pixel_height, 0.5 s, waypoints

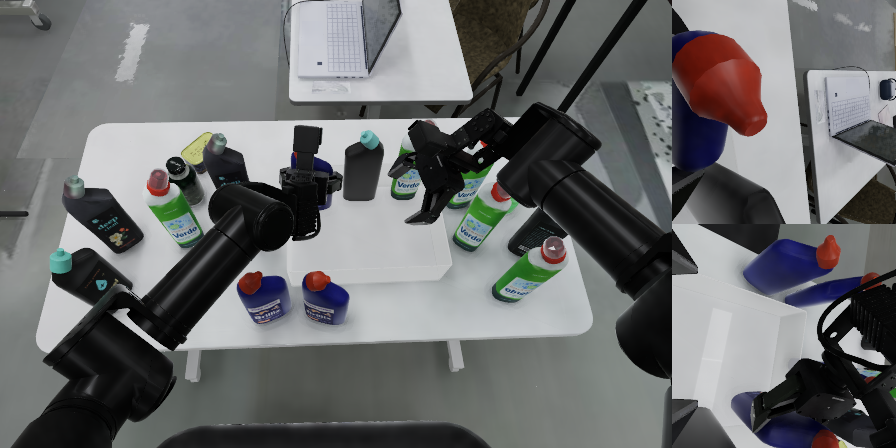R 131 652 400, -64 75 -15, -23 0 97, 97. L -32 721 506, 8 66 75, 99 0 -11, 86. Camera 851, 2 88 47, 100 -2 0

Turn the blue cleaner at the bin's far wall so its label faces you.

R398201200500500500499 L313171128500501500459
